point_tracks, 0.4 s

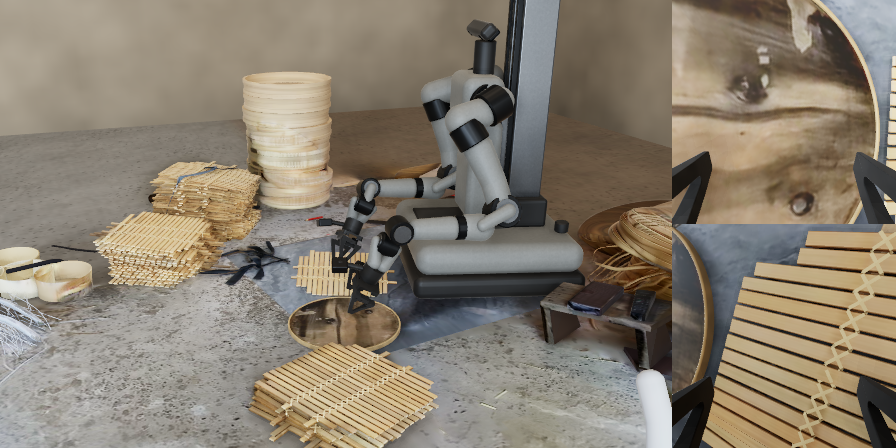R 8 113 2124, -38 92 -13, -24 3 97, 90. L 41 201 1879, -49 69 53, -2 -62 78, 90. Base. Camera 908, 0 -94 -34
0: (353.3, 224.9, 2.139)
1: (343.1, 261.0, 2.070)
2: (334.4, 260.4, 2.177)
10: (374.1, 269.3, 1.815)
11: (350.4, 284.2, 1.922)
12: (352.0, 312.8, 1.836)
base: (0.000, 0.000, 0.000)

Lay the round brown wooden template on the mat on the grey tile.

0: (353.0, 230.3, 2.099)
1: (344.6, 267.3, 2.028)
2: (334.1, 267.2, 2.132)
10: (378.5, 276.7, 1.777)
11: (352.9, 292.8, 1.880)
12: (356.8, 321.8, 1.794)
base: (0.000, 0.000, -0.002)
